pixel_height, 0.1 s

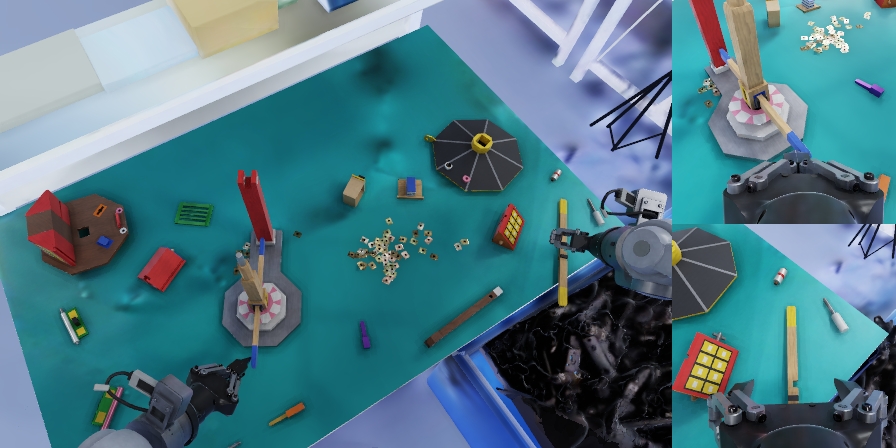R 469 845 385, 10 88 46, 97 0 -22, 90. L -152 843 158, 38 72 58, 84 -1 -55, 0. Camera 906, 0 89 45, 100 0 0

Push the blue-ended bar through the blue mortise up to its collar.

R574242061500500500500 L265358067500502499500
